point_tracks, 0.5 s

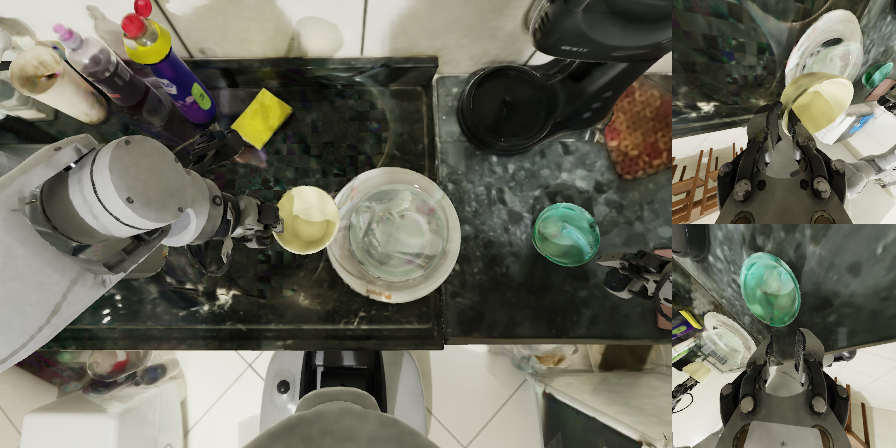R 454 71 574, -27 -15 95, 65 70 30, 30. L -92 3 521, 40 11 91, 90 -24 -37, 6. Camera 857, -3 -17 -99
0: (700.9, 290.8, 0.460)
1: (602.4, 256.5, 0.566)
2: (615.0, 276.6, 0.581)
10: (219.2, 215.1, 0.412)
11: (282.8, 224.0, 0.516)
12: (268.2, 228.2, 0.526)

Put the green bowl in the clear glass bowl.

0: (694.9, 288.4, 0.473)
1: (599.9, 255.8, 0.580)
2: (612.1, 275.1, 0.594)
10: (219.7, 215.9, 0.412)
11: (279.6, 224.2, 0.519)
12: (268.3, 227.3, 0.526)
